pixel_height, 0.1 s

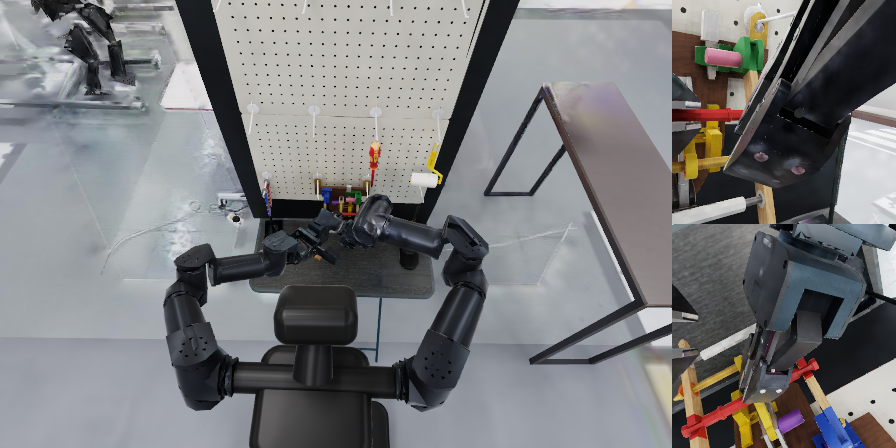R 42 1073 671, -12 84 53, 48 -41 77, 20. L 10 1075 750, 66 14 74, -1 98 -17, 10. Camera 1369, 0 83 55, 100 -1 0

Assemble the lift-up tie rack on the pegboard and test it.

R347235297500500500499 L337216292500500500490
